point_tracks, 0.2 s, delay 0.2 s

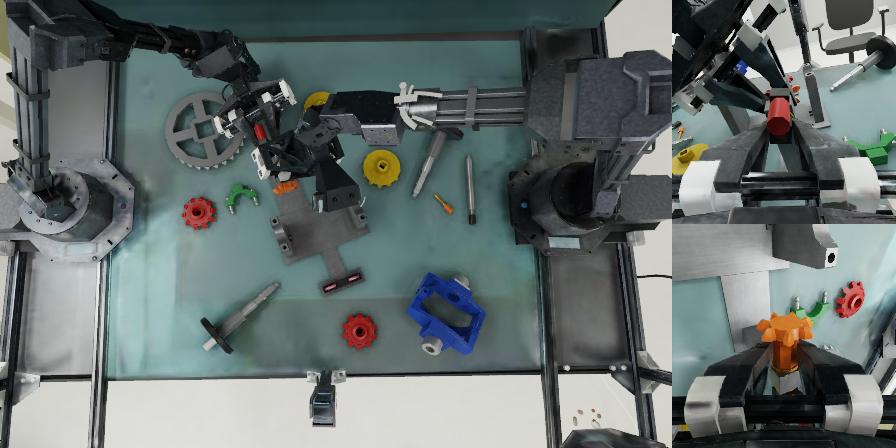R -97 -88 725, -47 32 82, -80 23 -55, 21. L -121 -143 735, 39 91 -15, -89 41 18, 19. Camera 797, 2 -16 -99
0: (310.2, 143.2, 0.626)
1: (292.6, 173.4, 0.736)
2: (272.7, 177.2, 0.713)
10: (247.2, 90.4, 0.753)
11: (261.2, 151.1, 0.739)
12: (279.5, 141.7, 0.732)

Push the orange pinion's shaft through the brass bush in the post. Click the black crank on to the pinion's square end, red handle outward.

0: (310.1, 141.5, 0.626)
1: (291.1, 171.6, 0.736)
2: (273.3, 174.8, 0.715)
10: (249.1, 94.4, 0.752)
11: (265.5, 154.0, 0.736)
12: (278.6, 147.4, 0.731)
